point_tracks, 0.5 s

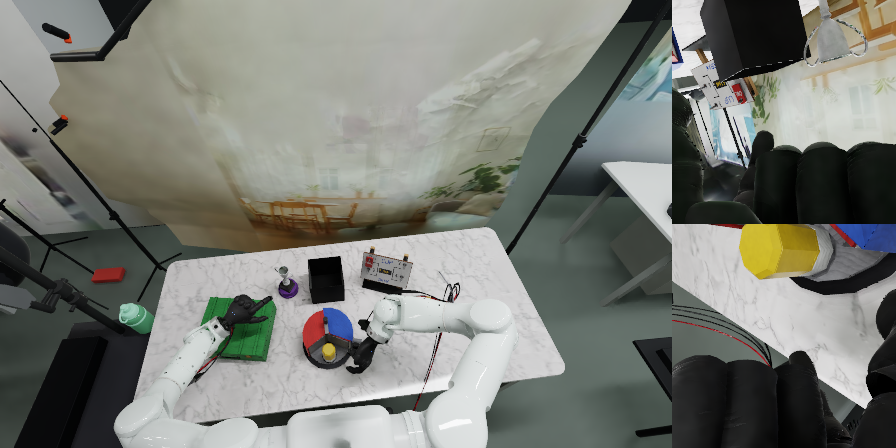R 54 467 1136, -28 41 87, 46 -73 50, 63, tips -16 -100 207, -11 -178 205, -9 -122 125, 3 -126 100, 12 -120 79. L -259 305 1175, 76 17 63, 23 -97 -1, 62, tips -41 102 222, -32 175 205, -22 124 120, -8 125 110, 5 126 101. Camera 1296, -3 -62 -78
0: (362.9, 352.7, 1.032)
1: (345.8, 365.8, 1.115)
2: (356.0, 343.9, 1.157)
3: (-0.016, -0.100, 0.207)
4: (-0.011, -0.178, 0.205)
5: (-0.009, -0.122, 0.125)
6: (0.003, -0.126, 0.100)
7: (0.012, -0.120, 0.079)
10: (234.8, 306.1, 1.100)
11: (268.5, 295.8, 1.174)
12: (263.4, 317.3, 1.175)
13: (-0.041, 0.102, 0.222)
14: (-0.032, 0.175, 0.205)
15: (-0.022, 0.124, 0.120)
16: (-0.008, 0.125, 0.110)
17: (0.005, 0.126, 0.101)

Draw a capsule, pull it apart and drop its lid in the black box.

0: (345.2, 352.3, 1.014)
1: (329.0, 361.8, 1.106)
2: (346.0, 344.0, 1.140)
3: (-0.015, -0.100, 0.207)
4: (-0.010, -0.178, 0.205)
10: (234.9, 306.1, 1.100)
11: (268.6, 295.6, 1.174)
12: (263.4, 317.5, 1.175)
14: (-0.031, 0.174, 0.205)
